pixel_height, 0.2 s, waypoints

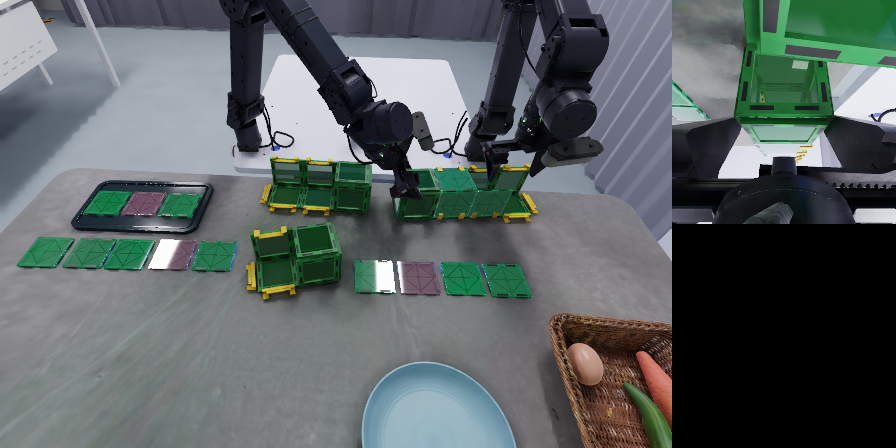R 171 482 577, 66 75 4, -6 0 100, 81. L 362 444 561, 0 100 2, 99 0 16, 86. Camera 560, 1 73 69, 100 -1 0

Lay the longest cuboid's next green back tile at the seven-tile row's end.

R413183078499501499469 L507179096499506501501
